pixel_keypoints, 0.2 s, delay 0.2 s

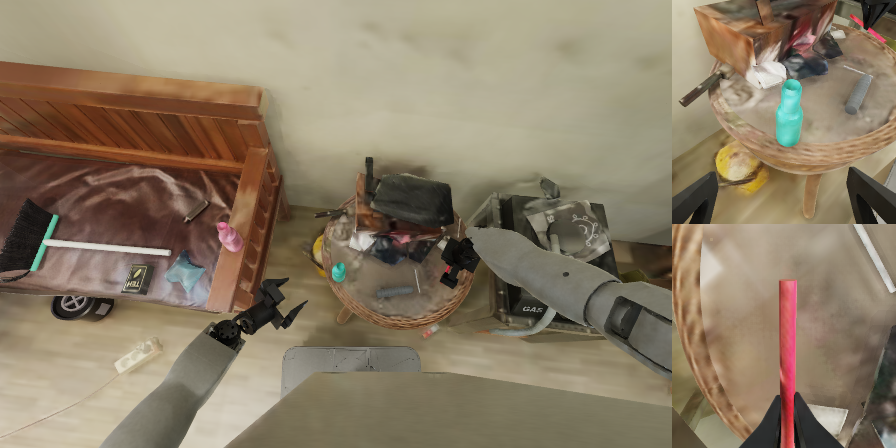R 367 124 1052, -1 38 93, -85 -49 19, 8. L -112 185 900, 69 -37 63, 64 71 -29, 79. Base. Head 0 68. Camera 1115, 0 -37 -93

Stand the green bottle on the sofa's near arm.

R643535454629555459624551458 L437631554481618554461581550 B500500500
